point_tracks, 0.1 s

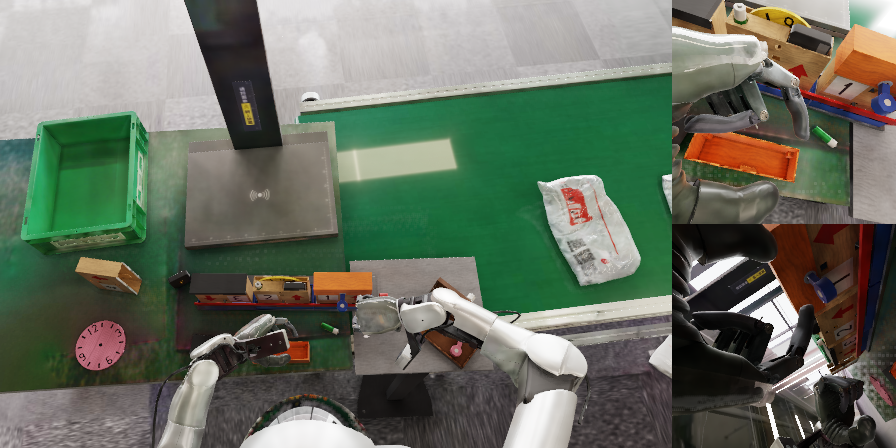R 79 215 1171, -26 -25 93, -89 44 -13, 38, tips 23 111 119, 23 157 123, 2 108 56, -15 114 66, -36 110 60. L -110 286 1143, 74 53 41, -32 82 -47, 36, tips 21 -111 124, 23 -157 127, 2 -109 60, -15 -115 69, -37 -114 64. Camera 1300, -1 -43 -90
0: (386.4, 336.3, 1.059)
1: (379.3, 307.7, 1.174)
2: (358.1, 318.8, 1.167)
3: (0.023, 0.111, 0.119)
4: (0.023, 0.157, 0.123)
5: (0.002, 0.108, 0.056)
6: (-0.015, 0.114, 0.066)
7: (-0.036, 0.110, 0.060)
10: (247.8, 322.8, 1.094)
11: (285.1, 356.6, 1.130)
12: (293.8, 334.4, 1.156)
13: (0.021, -0.111, 0.124)
14: (0.023, -0.157, 0.127)
15: (0.002, -0.109, 0.060)
16: (-0.015, -0.115, 0.069)
17: (-0.037, -0.114, 0.064)

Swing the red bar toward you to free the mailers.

0: (389.8, 335.3, 1.061)
1: (384.9, 307.5, 1.179)
2: (361.6, 318.3, 1.171)
10: (247.9, 322.9, 1.094)
11: (285.0, 356.9, 1.130)
12: (293.9, 334.2, 1.157)
